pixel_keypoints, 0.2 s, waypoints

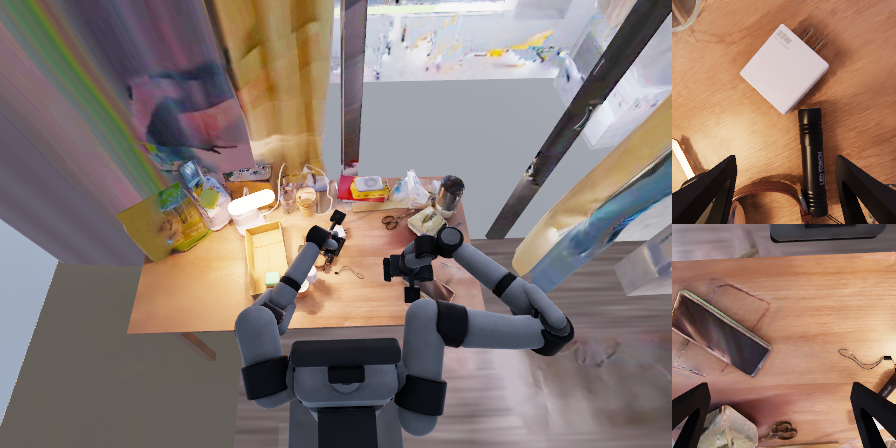R 204 160 1190, 2 53 85, -100 0 2, 89. L -22 64 1440, 11 8 99, 89 44 -14, 62. Camera 1344, -2 -51 -86

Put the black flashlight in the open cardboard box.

L494524502510535501487519502
